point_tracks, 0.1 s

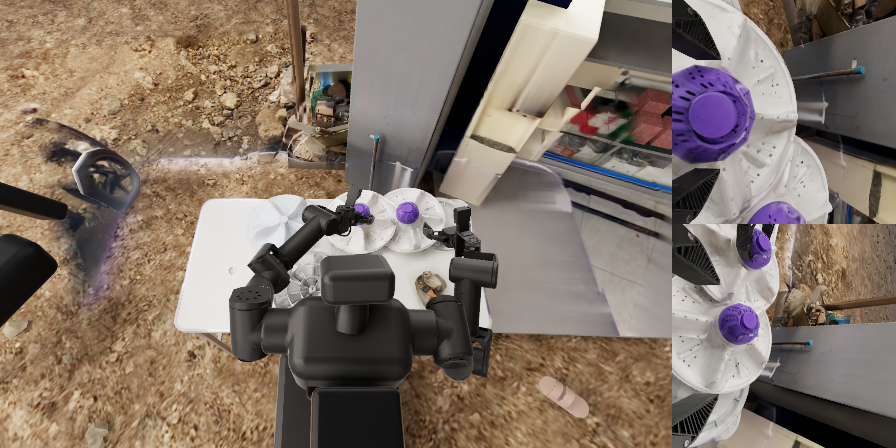R 375 -16 1302, -19 -42 89, 97 -20 11, 108. L 103 -49 1515, 36 -15 92, 89 35 -29, 108. Camera 1383, 2 -48 -88
0: (455.0, 234.3, 1.196)
1: (422.4, 223.1, 1.295)
2: (455.5, 216.2, 1.309)
10: (351.1, 216.0, 1.405)
11: (374.2, 217.6, 1.496)
12: (346.7, 207.4, 1.534)

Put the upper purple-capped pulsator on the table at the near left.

10: (350.9, 216.0, 1.406)
11: (369.8, 216.1, 1.503)
12: (350.8, 209.1, 1.530)
